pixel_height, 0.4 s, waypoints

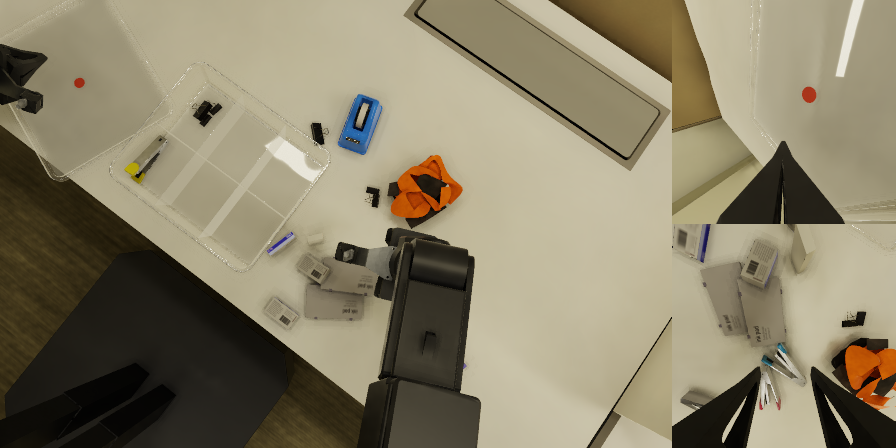R 90 751 26, -15 99 6, 21 -3 98, 56. L -515 779 386, 42 71 56, -43 70 -57, 0. Camera 832, 0 99 12, 100 0 0

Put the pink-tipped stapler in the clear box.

R435299073497494499506 L039058053500500500500
